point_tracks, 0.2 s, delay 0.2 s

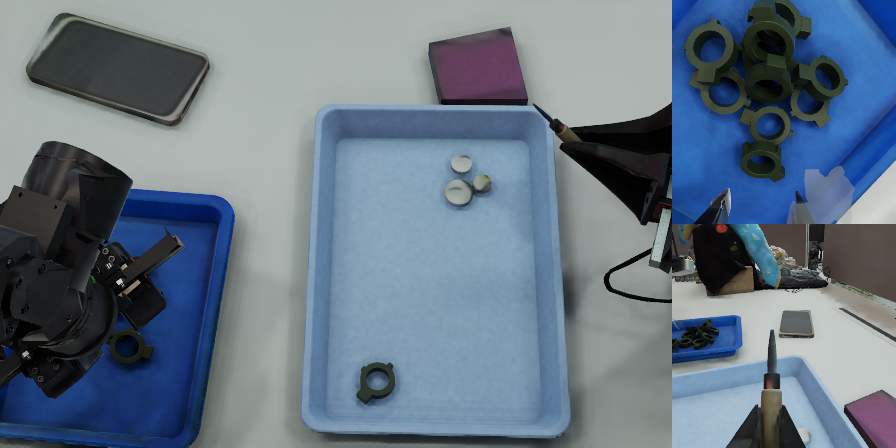R 182 -60 857, -95 -27 18, 32 -83 46, 10. L -166 78 863, 8 22 97, 77 -63 8, 37. Camera 860, -3 -46 -89
0: (743.4, 185.5, 0.836)
1: (575.8, 159.5, 0.851)
2: (584.8, 127.3, 0.864)
10: (65.1, 303.4, 0.747)
11: (143.7, 304.5, 0.866)
12: (84.1, 352.5, 0.861)

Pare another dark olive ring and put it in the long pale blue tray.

0: (743.2, 185.5, 0.836)
1: (577.1, 154.0, 0.853)
2: (583.2, 132.6, 0.862)
10: (66.5, 305.7, 0.754)
11: (143.5, 308.0, 0.873)
12: (85.7, 355.4, 0.868)
